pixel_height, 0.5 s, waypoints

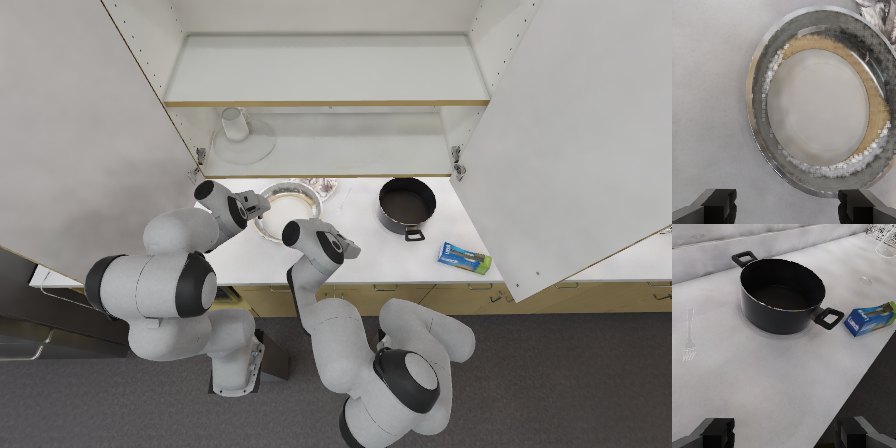R 29 974 477, 51 79 34, 72 -18 -67, 55. L -308 1034 578, 26 95 17, 89 -30 34, 54. Camera 1230, 0 88 48, 100 -1 0

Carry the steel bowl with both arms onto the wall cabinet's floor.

R320235165526486532501 L251222147533492495502
